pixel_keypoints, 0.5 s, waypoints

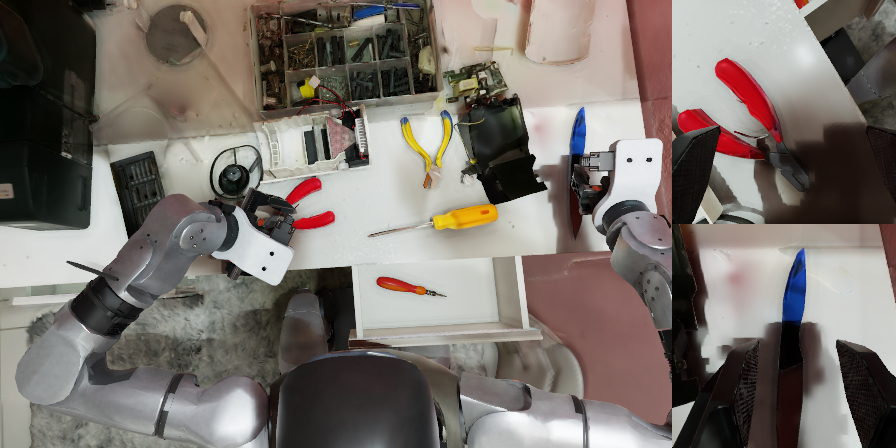R 350 -74 628, 12 -62 78, 99 -1 -15, 41. L -79 23 644, 49 11 86, -45 88 14, 81. Camera 703, -5 -11 -99

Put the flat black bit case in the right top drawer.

R789500500735419500779418501 L287525475311548503367482503
